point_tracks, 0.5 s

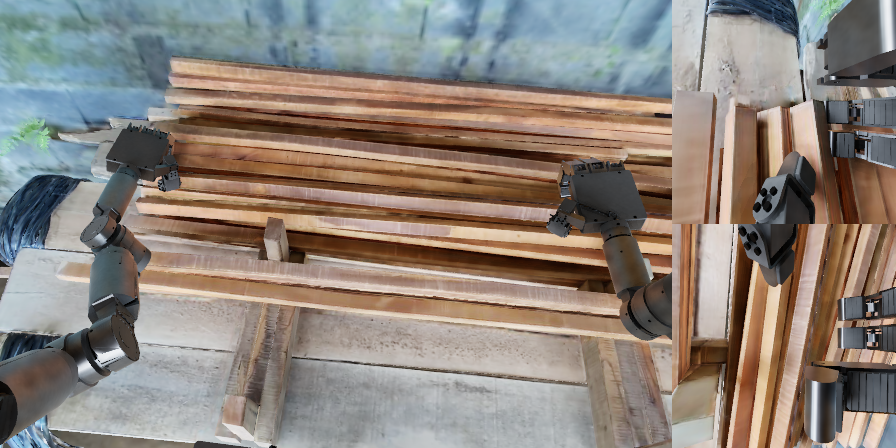R 450 -25 964, -1 37 93, -53 79 -32, 60, tips -59 -58 142, -75 -126 141, -52 -146 140, -6 -90 63. L -395 -108 1130, 0 61 80, -36 -74 56, 22, tips -56 92 118, -59 122 118, -32 137 122, -11 105 33. Camera 1041, 0 -51 -86
0: (600.5, 183.2, 0.853)
1: (576.6, 195.2, 0.977)
2: (561.2, 227.4, 0.951)
3: (-0.059, -0.058, 0.142)
4: (-0.075, -0.126, 0.141)
5: (-0.052, -0.146, 0.140)
6: (-0.006, -0.090, 0.063)
10: (145.8, 136.9, 1.035)
11: (160.1, 170.1, 1.142)
12: (163.2, 182.8, 1.118)
13: (-0.056, 0.092, 0.118)
14: (-0.059, 0.122, 0.118)
15: (-0.032, 0.137, 0.122)
16: (-0.011, 0.105, 0.033)

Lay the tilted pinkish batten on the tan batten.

0: (600.6, 186.0, 0.859)
1: (577.8, 193.4, 0.984)
2: (561.1, 227.1, 0.961)
5: (-0.051, -0.146, 0.140)
6: (-0.006, -0.090, 0.064)
10: (145.7, 127.3, 1.022)
11: (157.4, 169.0, 1.115)
12: (158.8, 174.7, 1.103)
13: (-0.056, 0.092, 0.119)
15: (-0.033, 0.137, 0.122)
16: (-0.011, 0.105, 0.032)
